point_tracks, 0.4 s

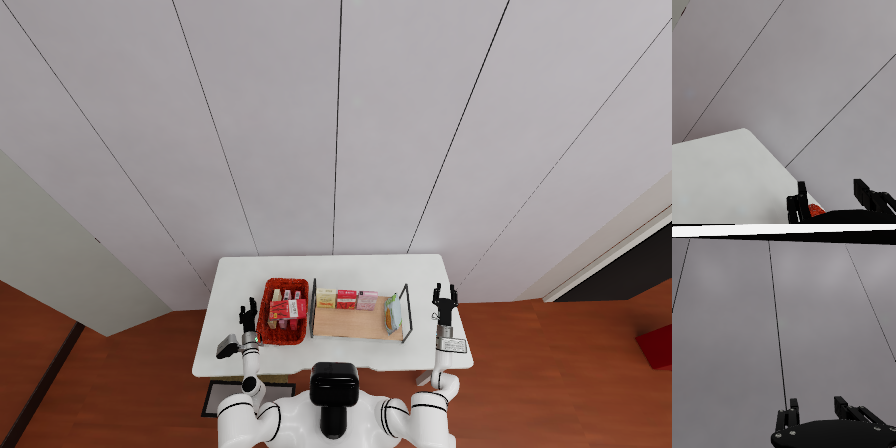R 408 236 1083, 10 -98 19, 99 11 3, 43. L -361 331 1186, -28 -64 72, 68 -66 -31, 54. Camera 1344, 3 -62 -78
0: (444.6, 321.0, 1.060)
1: (437.3, 286.6, 1.082)
2: (453.9, 288.3, 1.084)
10: (249.5, 331.6, 1.099)
11: (252.8, 299.8, 1.174)
12: (242.1, 310.2, 1.197)

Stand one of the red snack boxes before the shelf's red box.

0: (448.3, 320.7, 1.019)
1: (429.9, 288.3, 1.070)
2: (445.8, 286.2, 1.077)
10: (261.6, 340.3, 1.072)
11: (267.0, 308.3, 1.155)
12: (261.8, 320.4, 1.189)
